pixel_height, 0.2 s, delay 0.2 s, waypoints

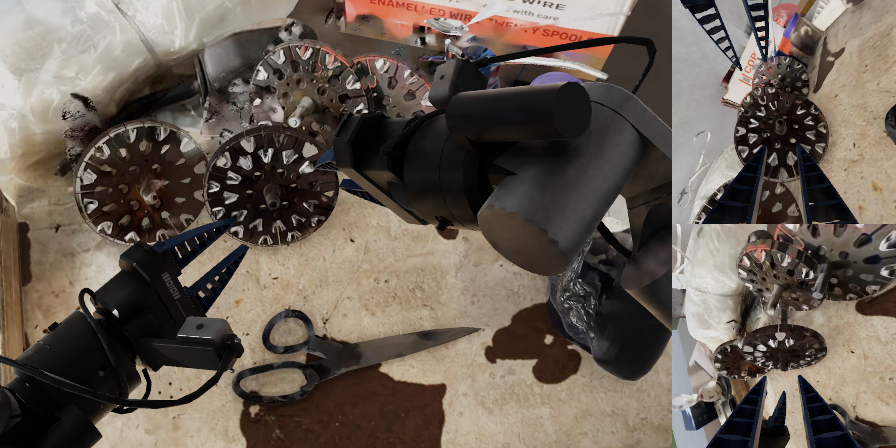R 0 676 339, -55 74 39, 70 66 -28, 30. L -105 741 300, 66 17 73, 31 83 -47, 30. Camera 825, 0 92 39, 100 0 0

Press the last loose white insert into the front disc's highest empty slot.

R338178153499500500501 L223245088500500500500
